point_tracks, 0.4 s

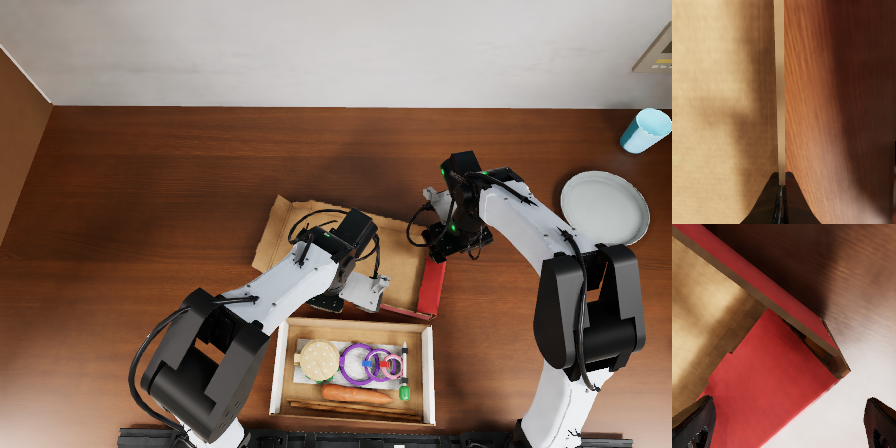R 229 53 883, -2 44 90, 93 -33 18, 74. L -12 129 850, -1 34 94, -26 91 -34, 3. Camera 868, -1 -42 -91
0: (466.0, 224.3, 0.775)
1: (428.3, 258.0, 0.874)
2: (468.8, 242.2, 0.892)
10: (330.0, 276.0, 0.737)
11: (328.4, 295.8, 0.846)
12: (331.4, 284.6, 0.854)

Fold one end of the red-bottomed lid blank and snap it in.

0: (458.8, 233.7, 0.776)
1: (426.7, 257.2, 0.886)
2: (462.0, 257.3, 0.885)
10: (329.5, 276.4, 0.739)
11: (328.3, 295.0, 0.849)
12: (330.7, 285.1, 0.855)
